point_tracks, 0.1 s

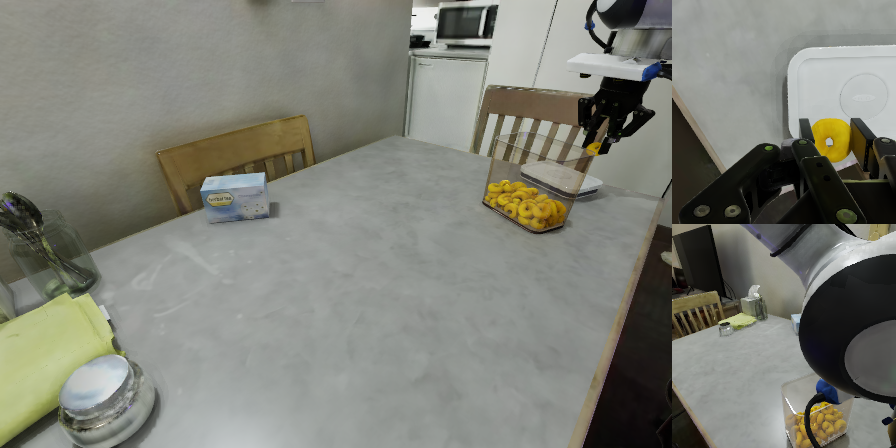R 561 -169 701, -1 84 54, -34 -51 79, 33. Camera 365, -3 -85 -53
0: (623.1, 86.3, 0.636)
1: (608.0, 149.8, 0.681)
2: (584.3, 142.0, 0.722)

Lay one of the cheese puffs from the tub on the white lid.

0: (611.9, 108.5, 0.671)
1: (597.1, 167.6, 0.716)
2: (574.9, 158.9, 0.757)
